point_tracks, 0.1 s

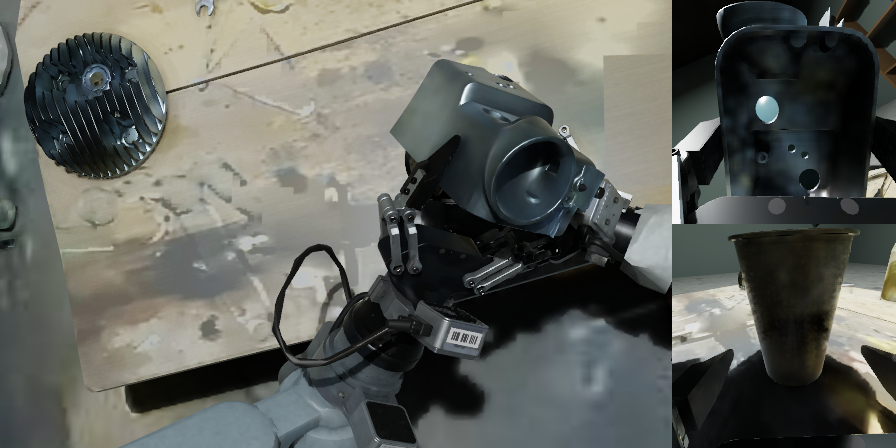R 124 -45 823, -88 -35 31, 39 -92 5, 101. L 122 -46 618, 45 -75 -48, 86 23 45, 89. Camera 1067, -15 -11 -98
0: (589.2, 221.3, 0.785)
1: (441.9, 235.8, 0.819)
2: (490.2, 118.5, 0.826)
10: (422.6, 280.1, 0.675)
11: (563.9, 178.6, 0.642)
12: (445.4, 137.7, 0.593)

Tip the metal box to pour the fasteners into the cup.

0: (609.3, 229.2, 0.774)
1: (458.9, 244.4, 0.806)
2: (507.0, 124.7, 0.813)
10: (425.0, 273.6, 0.637)
11: (552.4, 154.5, 0.610)
12: (478.8, 119.4, 0.579)
